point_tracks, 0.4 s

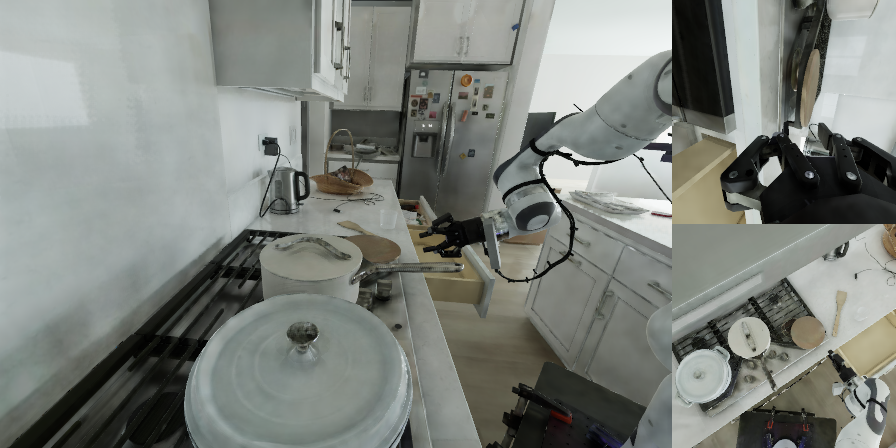R 265 55 887, -93 26 25, -33 -89 -31, 44. Camera 426, 3 -94 -35
0: (466.6, 232.1, 0.857)
1: (427.3, 251.7, 0.896)
2: (422.1, 233.0, 0.877)

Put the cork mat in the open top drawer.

0: (461.1, 234.6, 0.847)
1: (421.4, 254.2, 0.882)
2: (416.4, 235.1, 0.863)
